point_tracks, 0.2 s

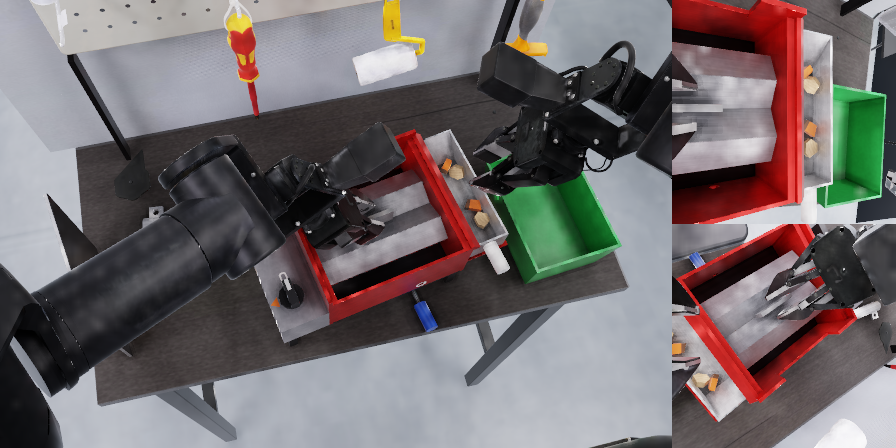R 178 -66 810, -49 24 84, 21 -90 38, 35. L 39 -7 892, 52 11 84, 39 85 -36, 25. Camera 953, 0 -39 -92
0: (566.5, 132.4, 0.709)
1: (485.0, 189.0, 0.799)
2: (490.9, 147.9, 0.820)
10: (315.6, 206.0, 0.791)
11: (373.5, 233.1, 0.884)
12: (359.5, 204.0, 0.900)

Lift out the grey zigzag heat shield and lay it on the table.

0: (566.4, 132.2, 0.709)
1: (484.9, 189.2, 0.799)
2: (490.8, 147.3, 0.820)
10: (316.2, 207.0, 0.792)
11: (370.7, 225.7, 0.889)
12: (364.4, 212.6, 0.896)
